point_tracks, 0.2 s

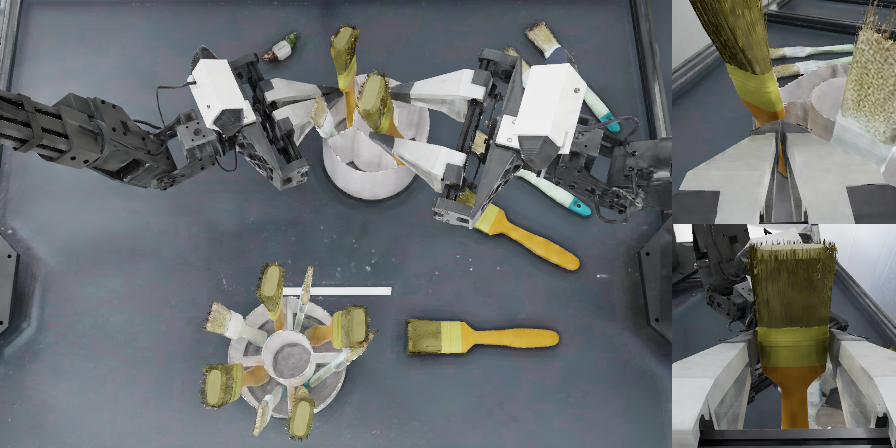R 48 -97 619, -94 -27 22, 31 -94 15, 37. L -12 -140 782, 90 -37 23, 42 87 -26, 0. Camera 822, 0 -28 -96
0: (521.4, 149.4, 0.592)
1: (379.3, 145.6, 0.614)
2: (398.1, 87.7, 0.623)
10: (227.1, 136.9, 0.754)
11: (329.5, 108.5, 0.779)
12: (322.2, 94.1, 0.784)

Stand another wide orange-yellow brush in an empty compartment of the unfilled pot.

0: (499.5, 149.0, 0.597)
1: (366.0, 119.0, 0.616)
2: (373.5, 98.9, 0.619)
10: (222.1, 147.1, 0.768)
11: (322.0, 123.5, 0.802)
12: (315.0, 109.3, 0.807)
